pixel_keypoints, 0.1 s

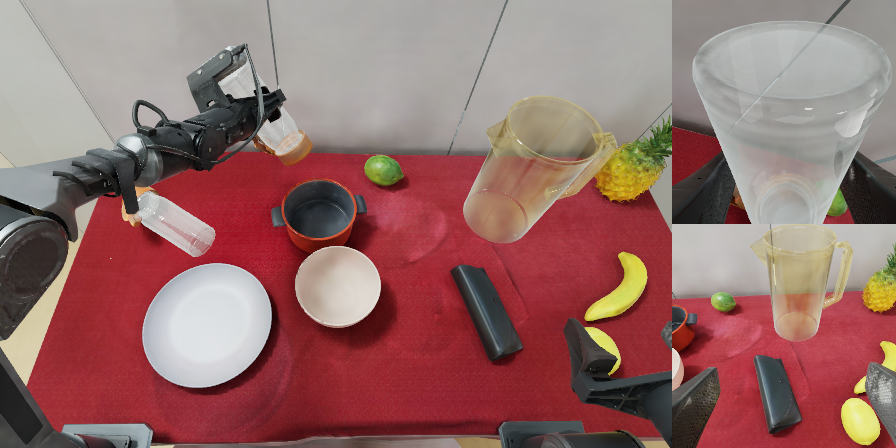R 311 117 425, 2 -52 85, 100 3 -1, 100. L -132 -201 690, 26 -46 85, 84 -33 -44, 65. Camera 702, 2 -53 -85

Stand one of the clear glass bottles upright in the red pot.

R861803514729645508828646513 L395344481445308491418345485
